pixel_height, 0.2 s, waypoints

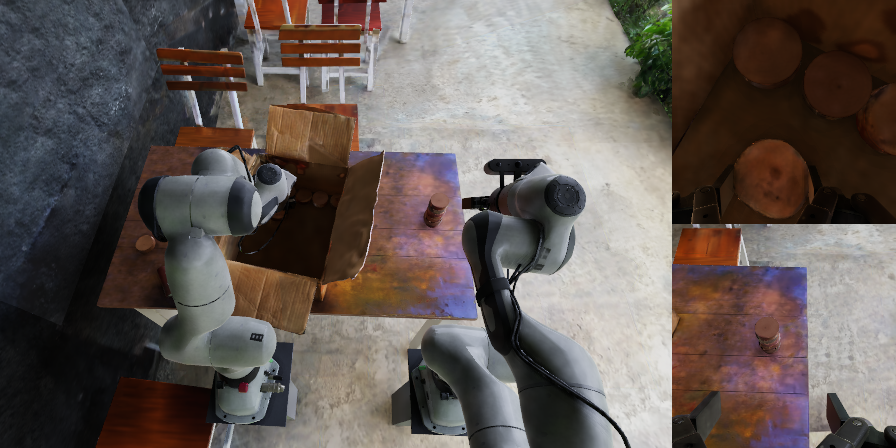R 383 843 527, 3 87 50, 100 -3 -2, 87. L -210 1214 724, -7 97 23, 96 0 28, 62. Camera 1242, 0 87 49, 100 0 0

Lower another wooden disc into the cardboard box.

L277213027500500500516
